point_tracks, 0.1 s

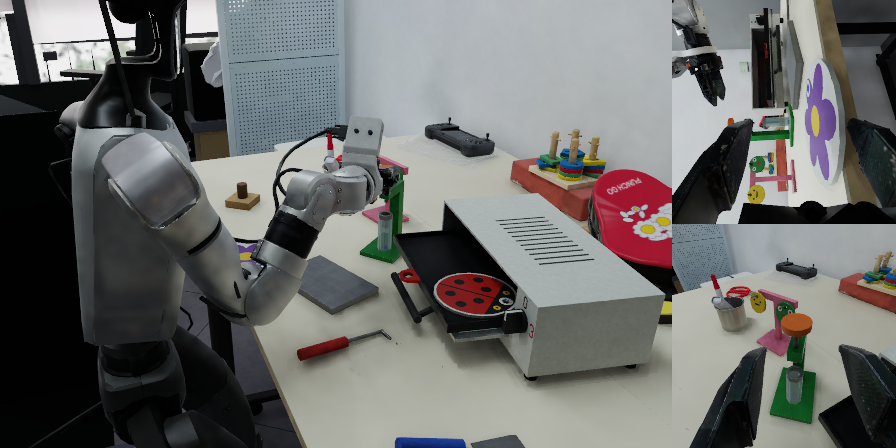R 64 -82 970, 30 -24 92, 95 12 -27, 49. L -207 36 1074, 88 30 -38, -9 87 48, 66. Camera 510, 0 -91 -42
0: (356.8, 186.0, 0.859)
1: (355.9, 169.6, 0.980)
2: (398.9, 174.1, 0.961)
10: (163.1, 224.3, 1.119)
11: (216.6, 266.0, 1.094)
12: (216.6, 223.2, 1.053)

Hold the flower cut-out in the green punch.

0: (356.8, 186.0, 0.859)
1: (355.8, 169.7, 0.980)
2: (399.1, 174.2, 0.961)
10: (161.5, 230.1, 1.125)
11: (214.1, 271.2, 1.096)
12: (213.5, 228.1, 1.057)
